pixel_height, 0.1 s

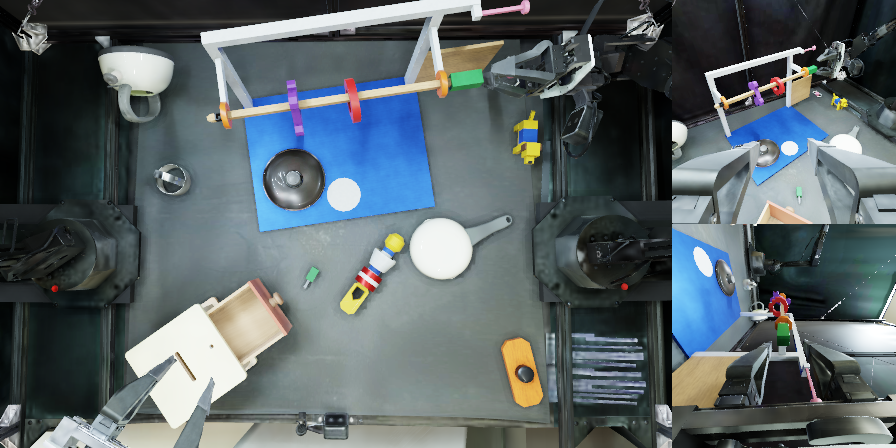R 218 638 254, -99 1 -16, -1 -100 -4, 45. L -158 476 -131, 47 34 81, 87 -1 -50, 40. Camera 870, -1 100 6, 100 1 0

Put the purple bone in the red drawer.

R491071224493502502501 L188378394500500500499
